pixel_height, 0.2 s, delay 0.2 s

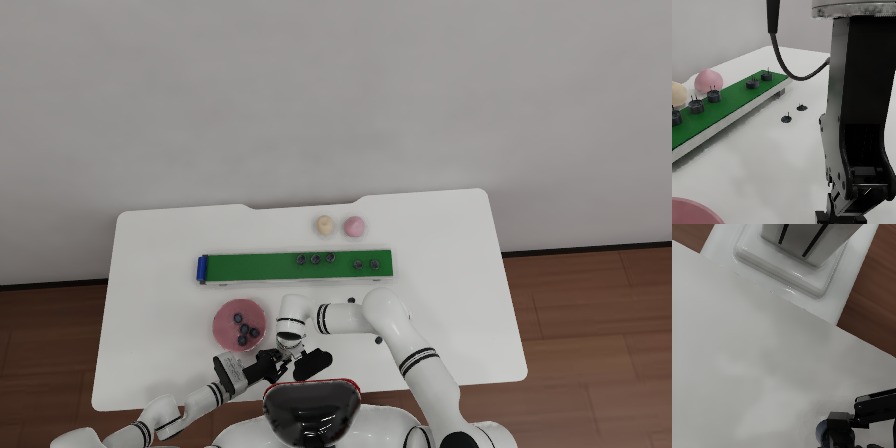R -147 1224 150, -14 99 -9, -83 -17 -53, 1. L -154 1237 144, 71 53 47, 55 0 -84, 23. Camera 1296, -1 92 40, 100 1 0

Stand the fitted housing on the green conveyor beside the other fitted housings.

R288355071501500499508 L284358060500500500494
